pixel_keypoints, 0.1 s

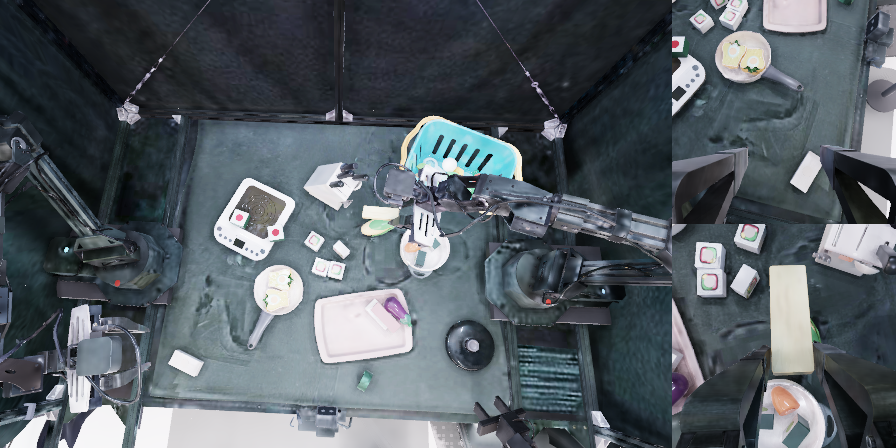R 118 -19 777, -53 15 83, 20 -93 30, 26. L -335 214 649, 53 14 84, 16 95 -26, 51. Camera 935, 0 -28 -96

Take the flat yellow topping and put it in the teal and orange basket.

R626442519583469529585456519 L230702500309718499307651501
